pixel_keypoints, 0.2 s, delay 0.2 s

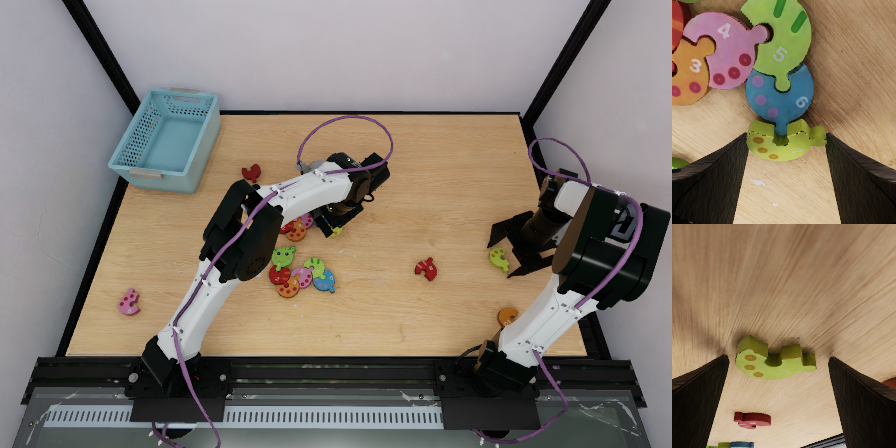R 399 82 919, -1 50 86, 34 81 -47, 81. L -7 -4 954, -30 15 94, 75 -57 33, 62. Camera 849, 0 -50 -86

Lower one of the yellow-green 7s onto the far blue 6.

R688515500654523502679581498 L513486506508486504486512506
